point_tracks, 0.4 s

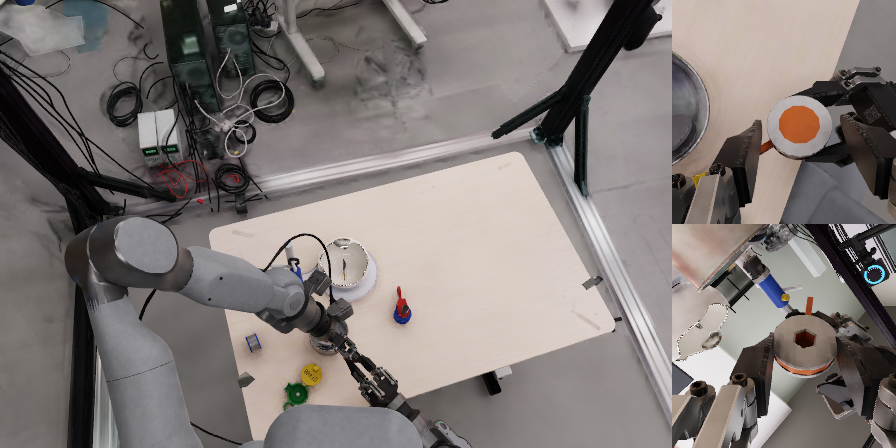R 41 312 1187, -67 -70 25, -52 20 -83, 41. L 34 301 1182, 47 59 65, 63 30 -72, 50. Camera 1315, 2 -46 -89
0: (389.6, 399.2, 1.157)
1: (359.9, 353.2, 1.212)
2: (347.0, 364.3, 1.161)
10: (325.7, 330.7, 1.103)
11: (360.9, 361.7, 1.156)
12: (341.2, 347.1, 1.207)

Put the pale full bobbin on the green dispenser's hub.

0: (389.9, 398.6, 1.157)
1: (356.1, 356.1, 1.196)
2: (351.9, 359.7, 1.179)
10: (325.9, 330.0, 1.103)
11: (353.9, 355.4, 1.175)
12: (348.3, 351.3, 1.190)
